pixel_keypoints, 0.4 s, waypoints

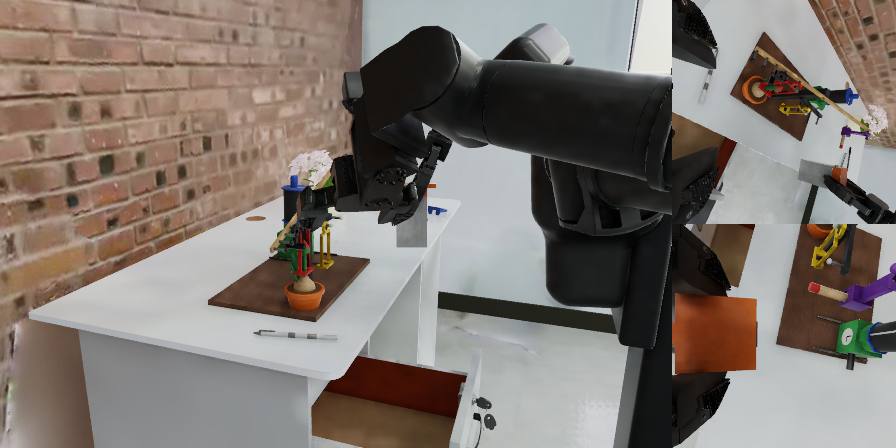R 165 -44 1209, -38 90 20, 13 -17 98, 66. L 18 2 791, -13 38 92, 99 -5 16, 82. Camera 423, 0 -96 -27

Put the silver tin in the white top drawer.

R624437392611528402601519372 L527448500545500500479505500
